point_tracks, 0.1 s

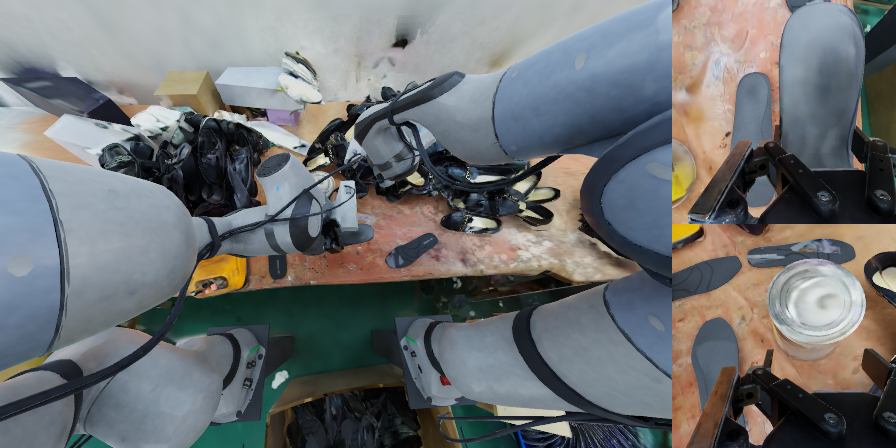R 16 -154 719, -64 25 73, 21 -86 47, 88. L 13 46 608, 36 44 82, 2 88 -47, 67. Camera 701, 2 -47 -88
0: (363.4, 169.1, 0.631)
1: (337.2, 194.6, 0.693)
2: (342.8, 173.3, 0.744)
10: (324.9, 221.5, 0.509)
11: (340.6, 250.9, 0.587)
12: (339.6, 226.2, 0.628)

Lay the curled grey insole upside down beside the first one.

0: (363.2, 165.7, 0.632)
1: (337.6, 191.7, 0.696)
2: (343.2, 170.6, 0.746)
10: (334.8, 228.2, 0.540)
11: (340.2, 252.4, 0.631)
12: (339.7, 235.6, 0.660)
